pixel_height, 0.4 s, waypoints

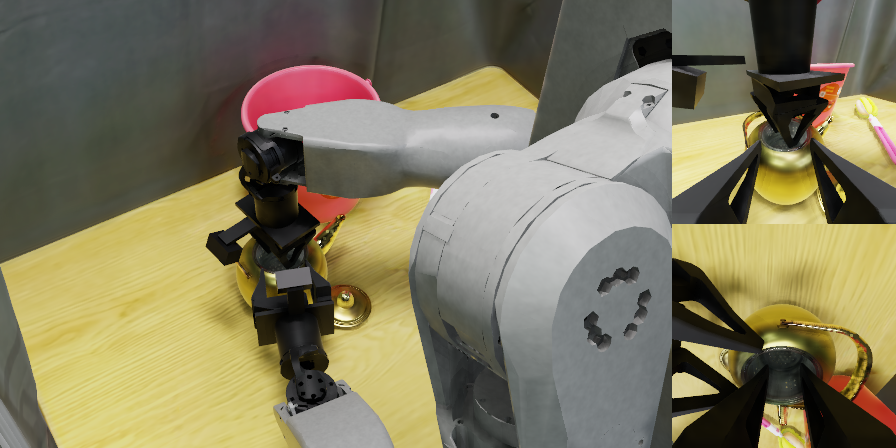R -78 932 748, 0 100 1, -66 0 75, 37. L -68 917 702, -19 4 98, 98 0 19, 58. Camera 1014, 0 76 65, 100 0 0

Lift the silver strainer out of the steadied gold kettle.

R280255082500499500528 L286277091497500499502
